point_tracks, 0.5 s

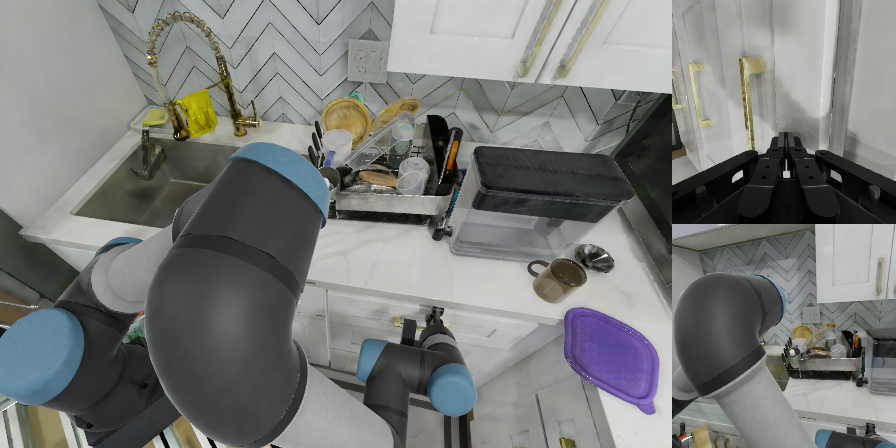R 238 244 783, 18 -9 98, 13 -99 -11, 1. Camera 678, 0 -63 -77
0: (437.4, 343.2, 0.665)
1: (429.8, 324.9, 0.784)
2: (431.1, 317.0, 0.782)

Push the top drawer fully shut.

0: (437.7, 341.5, 0.668)
1: (429.8, 323.0, 0.787)
2: (431.1, 315.4, 0.785)
